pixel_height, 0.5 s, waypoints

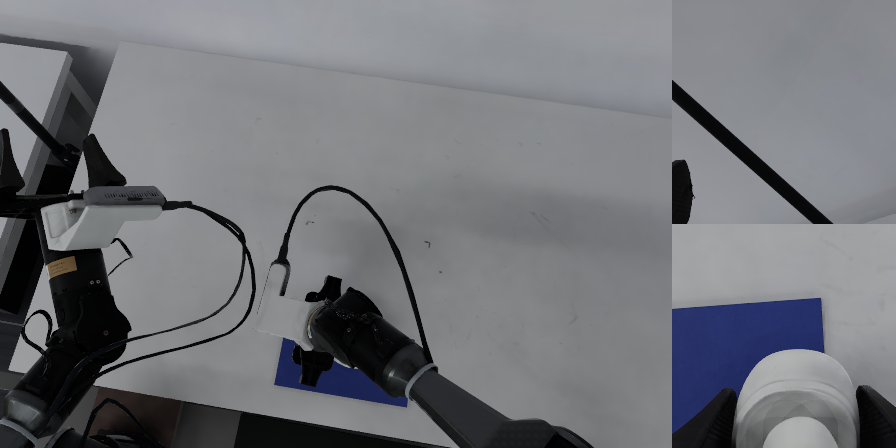R -34 865 142, -22 97 12, 24 -7 97, 48. L -317 598 303, -28 -16 95, 64 70 31, 88. Camera 930, 0 94 34, 100 0 0

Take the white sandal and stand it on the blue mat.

R320356029489492492457 L050147332500501500499
